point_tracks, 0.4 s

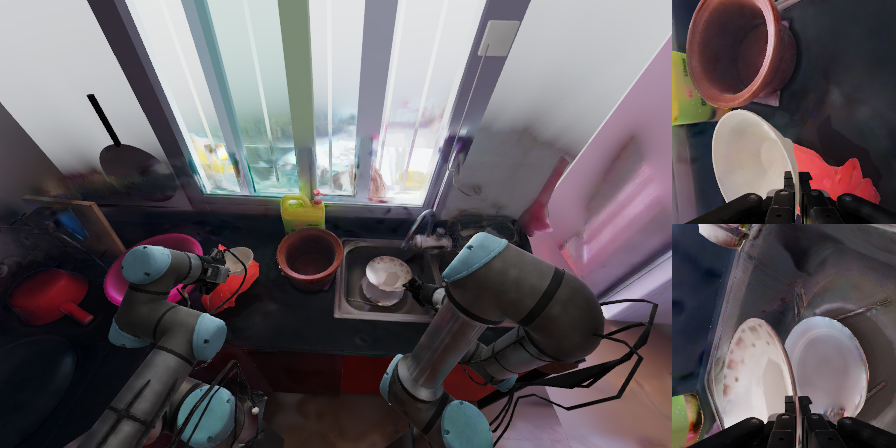R 281 248 1055, -41 -2 91, 34 93 18, 6. L -343 151 817, 11 24 96, -20 96 -22, 7. Camera 1113, 1 -70 -72
0: (428.8, 294.5, 0.945)
1: (405.8, 283.6, 1.052)
2: (407.6, 289.4, 1.057)
10: (201.4, 270.1, 0.701)
11: (223.5, 277.2, 0.814)
12: (226.0, 268.6, 0.820)

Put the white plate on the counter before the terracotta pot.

0: (422.4, 296.3, 0.902)
1: (394.9, 287.9, 0.998)
2: (397.1, 291.8, 1.004)
10: (201.4, 270.1, 0.701)
11: (223.8, 276.2, 0.815)
12: (225.6, 269.7, 0.819)
